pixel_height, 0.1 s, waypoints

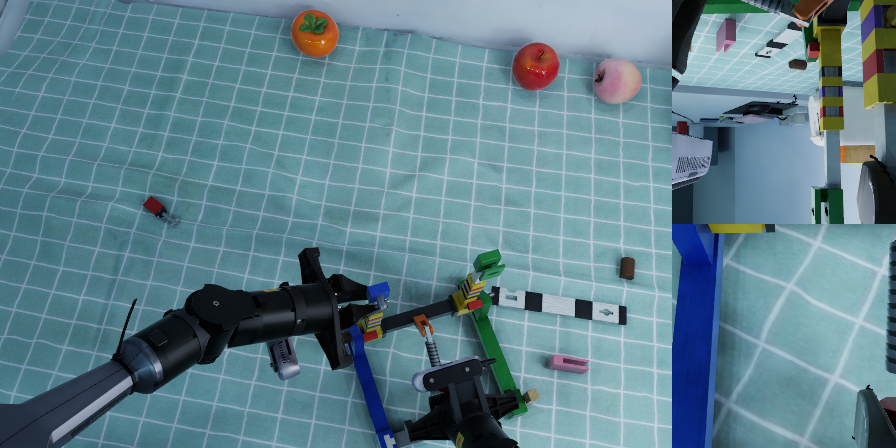R 146 969 196, -16 80 57, 96 -1 28, 16. L 44 830 275, 82 50 26, -29 -3 96, 12. Camera 1022, 0 91 42, 100 0 0

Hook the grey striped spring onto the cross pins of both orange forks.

R444390051503500500484 L373302192499500500488
